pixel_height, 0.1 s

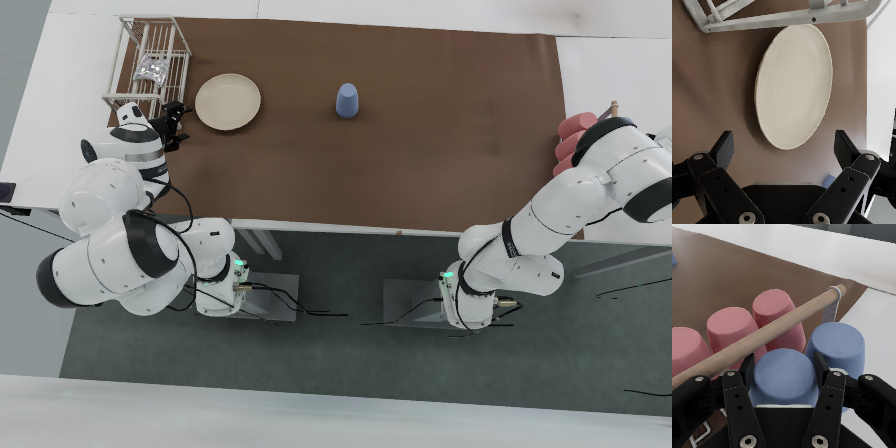R 840 1012 570, -52 46 72, 81 0 59, 59. L -454 1043 654, 38 65 65, 32 -76 57, 87. Camera 1168, 0 95 30, 100 0 0

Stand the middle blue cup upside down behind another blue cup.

R620143156500499500460 L189122125500500500501
